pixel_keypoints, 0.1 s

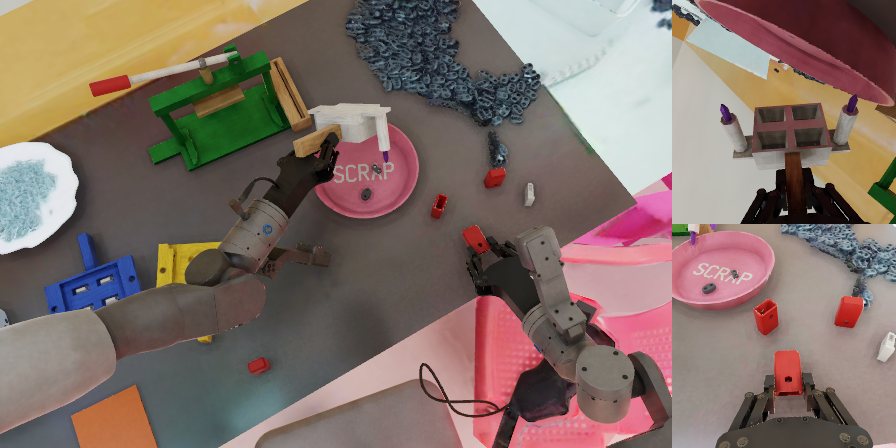R 214 37 840, -34 -57 74, 90 -42 9, 25. L -13 -120 816, 51 -76 41, -75 -15 64, 15. Camera 855, -6 -32 -95

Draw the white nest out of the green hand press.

R696616490638543495649534493 L443473484485382487494381497
